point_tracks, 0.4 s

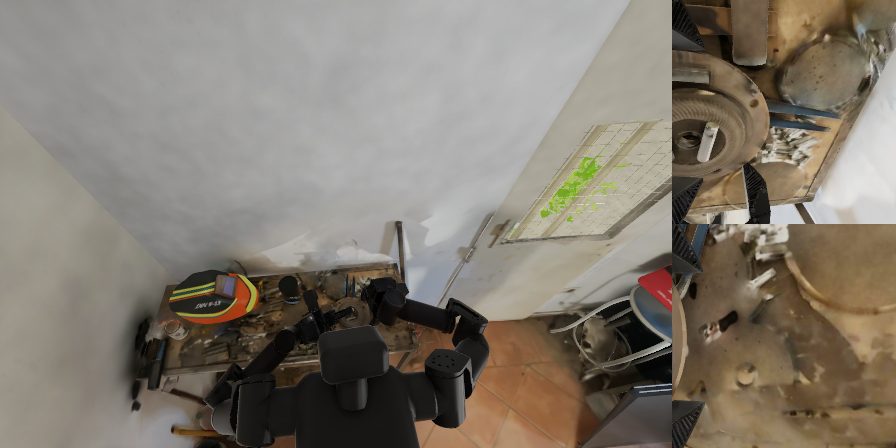R 134 396 1231, -19 67 72, 25 74 -62, 103. L 27 381 1191, 46 8 88, 80 -46 -38, 103. Camera 1250, -3 -63 -78
0: (374.0, 300.8, 1.145)
1: (362.0, 300.8, 1.270)
2: (370.8, 327.0, 1.193)
10: (328.6, 319.3, 1.086)
11: (354.2, 308.3, 1.168)
12: (330.8, 317.8, 1.215)

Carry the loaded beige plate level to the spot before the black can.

0: (356.8, 304.8, 1.130)
1: (344.1, 305.0, 1.251)
2: (353.7, 331.5, 1.177)
10: (316.0, 323.2, 1.069)
11: (342.7, 311.0, 1.151)
12: (320.4, 322.7, 1.196)
